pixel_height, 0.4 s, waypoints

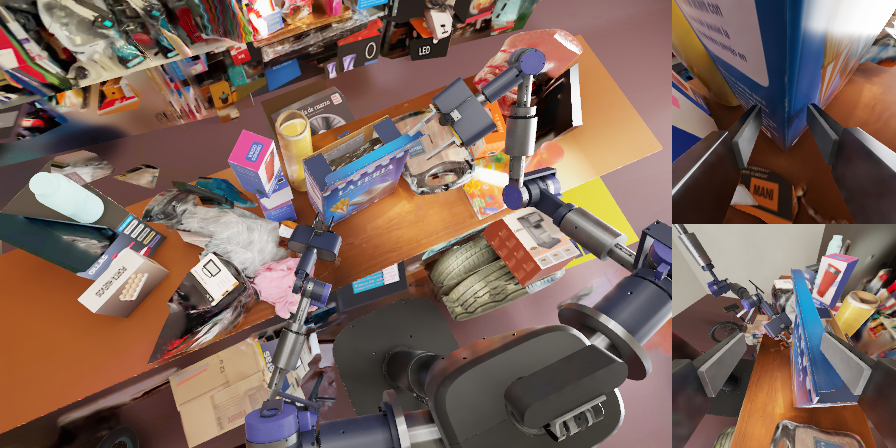R 222 960 507, -76 49 -43, -49 0 87, 72. L -38 1344 427, 23 53 81, 96 1 -28, 42. Camera 1472, 0 96 29, 100 0 0

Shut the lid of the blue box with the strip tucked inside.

R424149496501500500428 L325218128500500500498
